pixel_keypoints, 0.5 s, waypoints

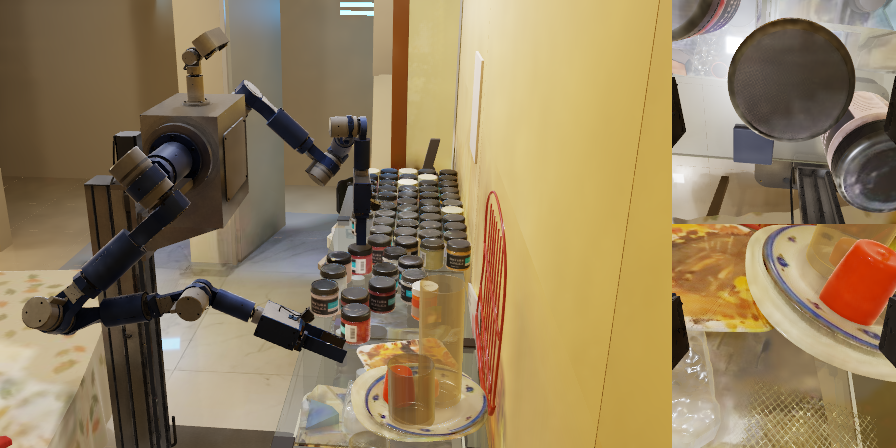R 5 255 1501, 92 39 4, 1 8 -100, 86. L 68 29 2036, -1 94 34, 0 34 -94, 86. Camera 836, 0 -94 -34

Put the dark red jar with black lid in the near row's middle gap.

R449652500502676500503696500 L524477506524548508523529504
